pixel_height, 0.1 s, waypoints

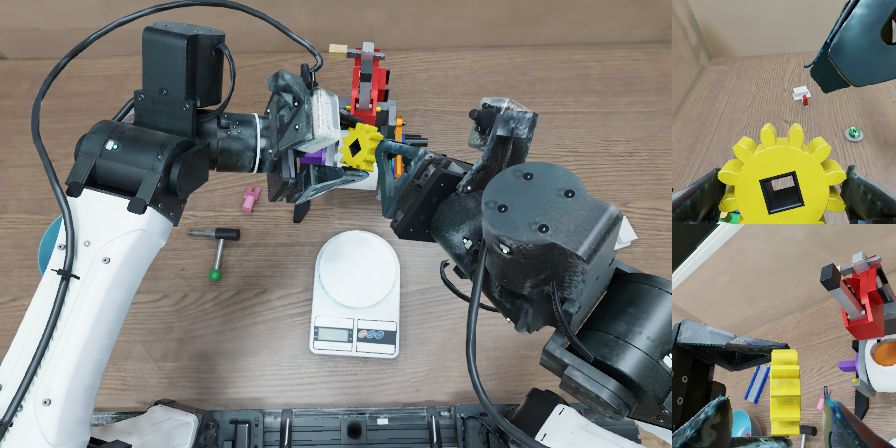R 57 375 210, -47 34 81, 74 65 16, 38. L 14 412 240, 93 33 13, 8 14 -99, 52. Camera 792, -1 94 35, 100 1 0

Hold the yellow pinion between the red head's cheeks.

R390148409499500499499 L354149380499500500459
